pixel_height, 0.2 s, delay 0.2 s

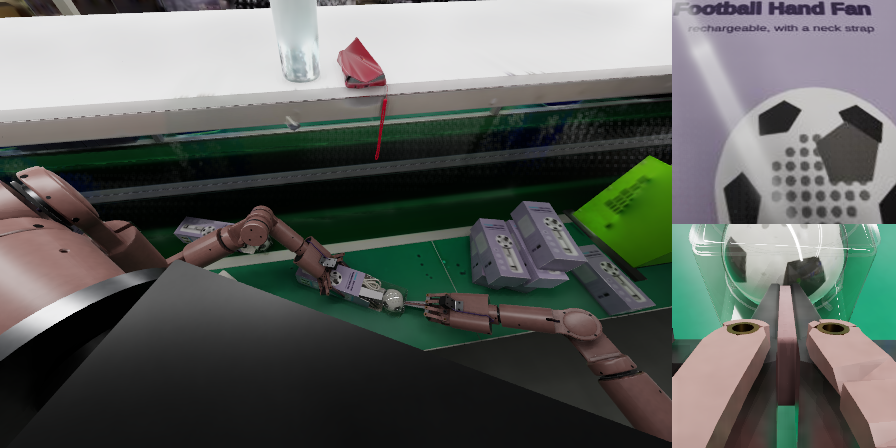R 209 638 196, -77 57 29, 35 0 94, 0. L 30 652 264, 66 71 -24, -35 0 -94, 78. Base. Head 19 53. Camera 681, 0 79 61, 100 1 0

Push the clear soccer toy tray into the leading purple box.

R399301044500500500500 L347284029500500500496 B500500500
